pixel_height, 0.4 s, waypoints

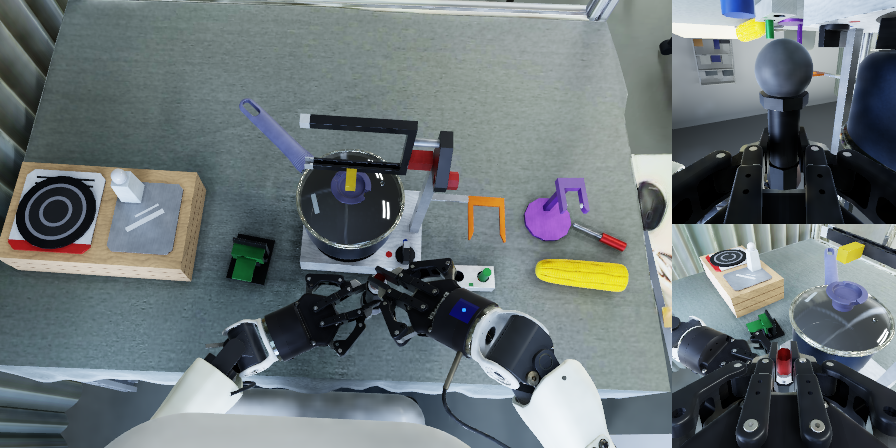R 62 758 207, -69 50 53, 61 1 79, 15. L 57 842 207, 91 -7 40, -40 0 92, 26. Camera 988, 0 93 36, 100 0 0

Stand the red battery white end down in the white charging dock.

R385271265501501500485 L374293146500500500474
